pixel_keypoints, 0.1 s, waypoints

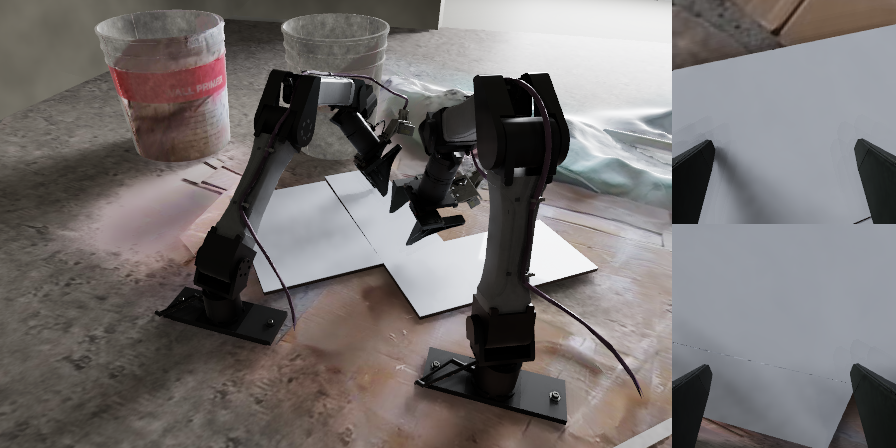R 143 0 1026, -15 66 74, 31 74 -59, 87. L 107 -93 1183, 62 72 31, 15 28 -95, 86. Camera 644, 0 -82 -57

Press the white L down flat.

R584434493558468494579525494 L510376500545442500534427504
